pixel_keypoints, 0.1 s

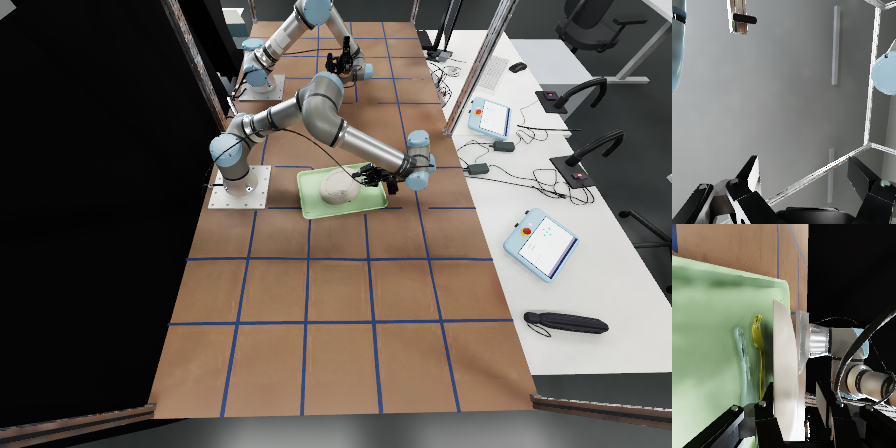R 82 -194 1154, -96 16 23, -28 -47 -83, 42. L 52 -776 1177, 4 12 -99, 3 99 13, 88. Camera 988, 1 -50 -87

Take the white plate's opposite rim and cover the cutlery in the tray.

R545424497522443512516428506 L510258500512255499512220501
